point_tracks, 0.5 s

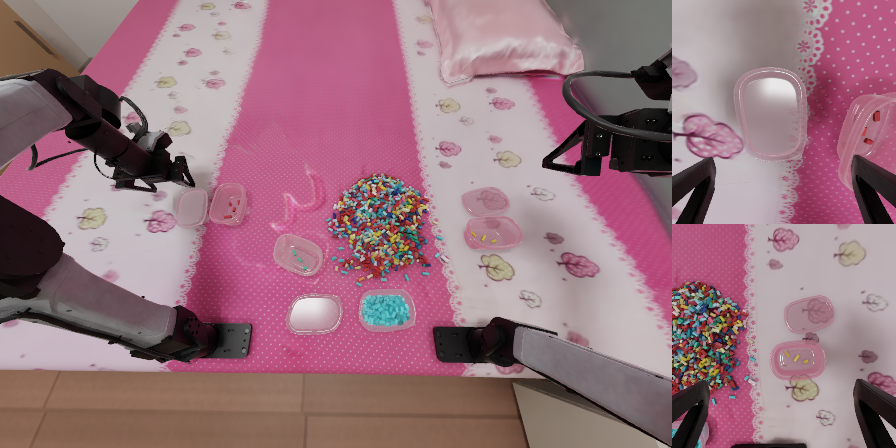R 371 -93 309, 1 -5 100, 100 3 -1, 98. L -415 -98 525, 1 33 94, 99 -12 3, 94. Camera 552, 0 -40 -92
0: (744.2, 128.4, 0.189)
1: (546.6, 160.0, 0.310)
2: (627.7, 162.1, 0.308)
10: (124.9, 154.0, 0.412)
11: (194.0, 182.4, 0.527)
12: (147.8, 187.8, 0.523)

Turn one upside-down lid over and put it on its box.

10: (135.9, 160.8, 0.441)
11: (197.9, 188.7, 0.554)
12: (154.5, 194.2, 0.548)
